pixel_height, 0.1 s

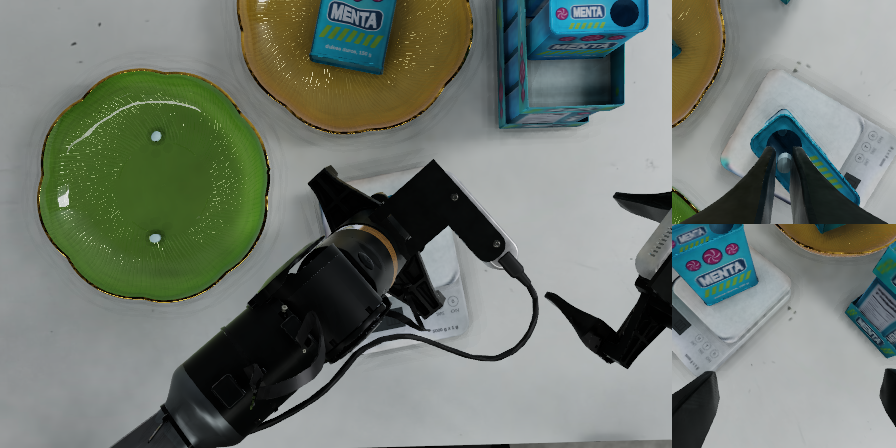R 213 647 -23, -53 77 35, 56 2 83, 99. L 38 658 3, 25 95 21, 65 0 -76, 8. Camera 805, -2 100 0, 100 2 0

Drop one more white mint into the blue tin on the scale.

R594252158500500500501 L400218151501500499496
